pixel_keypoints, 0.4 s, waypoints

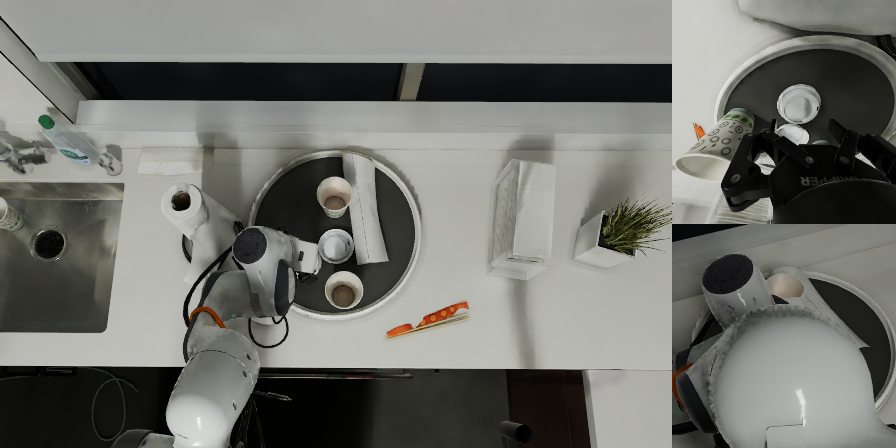R -82 83 1342, 23 13 96, -54 -81 24, 88. Camera 1389, 0 -28 -96

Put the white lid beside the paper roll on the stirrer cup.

R453546508479575508457525507
